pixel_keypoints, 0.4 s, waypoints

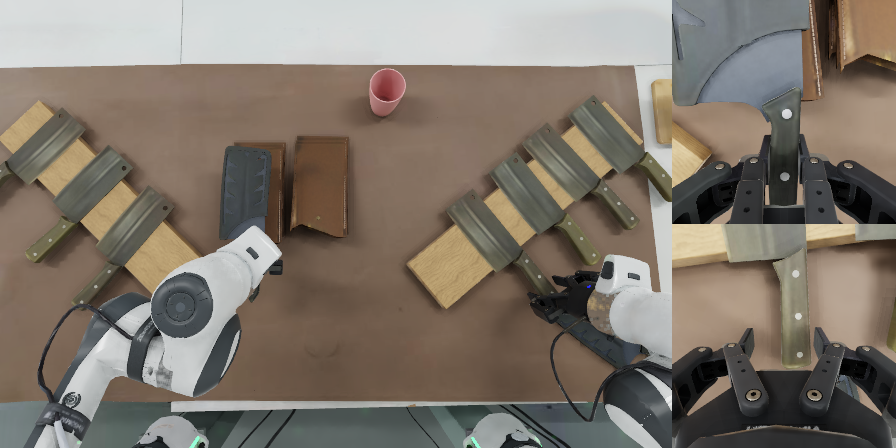R 447 139 787, -10 -1 99, 85 -53 8, 64. L -162 74 750, 3 -5 100, 100 4 -3, 24. Camera 860, 0 -12 -99

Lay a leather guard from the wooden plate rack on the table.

R742612516686607514714579513 L405567500426553500417553499
